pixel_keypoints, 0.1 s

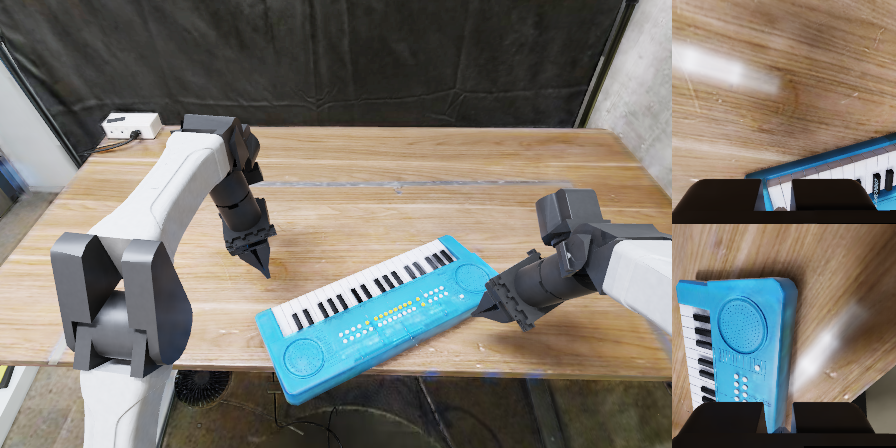R 220 137 594, -15 37 92, 48 84 -26, 0. L -118 81 648, 20 68 71, 94 -32 5, 0. Camera 621, -1 -69 -72

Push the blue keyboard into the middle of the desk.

R684609495633621497639638497
